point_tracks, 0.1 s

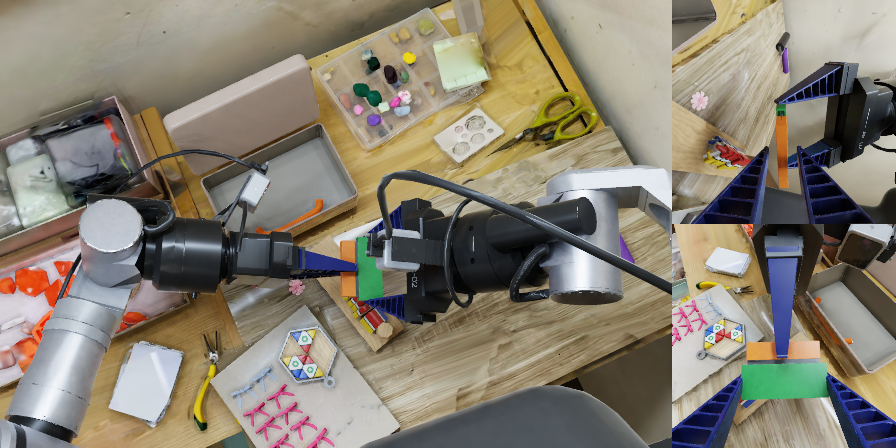R 43 56 867, -73 16 66, -1 -97 23, 80. L 13 54 863, 97 4 26, 26 -22 -94, 30. Camera 957, 0 -22 -97
0: (451.5, 255.9, 0.787)
1: (371.5, 308.6, 0.855)
2: (369.9, 229.5, 0.878)
10: (249.8, 265.3, 0.832)
11: (351.8, 264.5, 0.839)
12: (340.9, 270.9, 0.886)

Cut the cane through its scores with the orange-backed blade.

0: (451.5, 255.9, 0.787)
1: (371.4, 302.9, 0.857)
2: (370.0, 234.9, 0.876)
10: (247.5, 264.8, 0.832)
11: (349.5, 263.7, 0.840)
12: (338.7, 270.1, 0.886)
